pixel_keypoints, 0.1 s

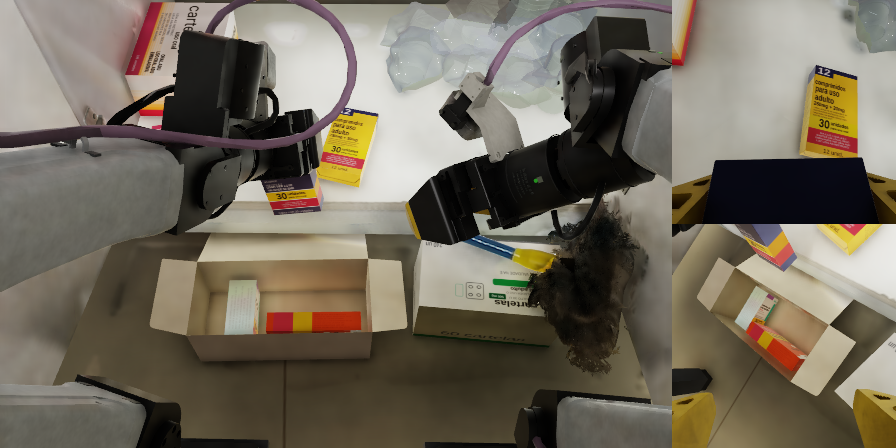R 104 -14 541, -62 23 75, 71 -24 66, 72. L -69 -95 613, 20 -26 95, 97 -8 -23, 62. Camera 711, -1 -57 -82

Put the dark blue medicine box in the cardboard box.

R703424522566493500607451503 L397426472483399466420419481
